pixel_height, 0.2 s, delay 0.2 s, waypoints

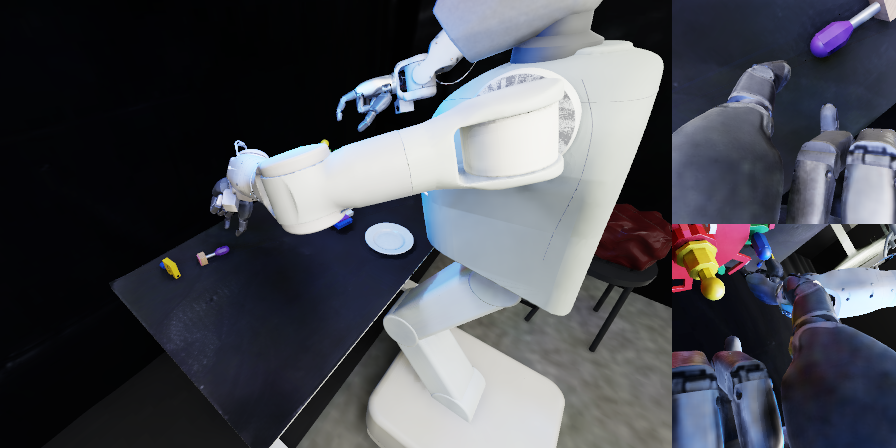R 46 318 873, -48 79 -38, 76 15 -63, 61, tips -54 -59 203, -53 -133 204, -26 -75 100, -5 -78 93, 13 -85 83. L -297 555 686, -26 91 -34, -76 3 65, 42, tips -47 71 198, -46 121 199, -25 77 99, -4 79 94, 15 84 84. Camera 622, 0 62 79, 100 0 0

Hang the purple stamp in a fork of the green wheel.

R352123304500500500502t500499500i501501500m500500500l500500500 L232241027473525535503t500500500i500500500l500500500
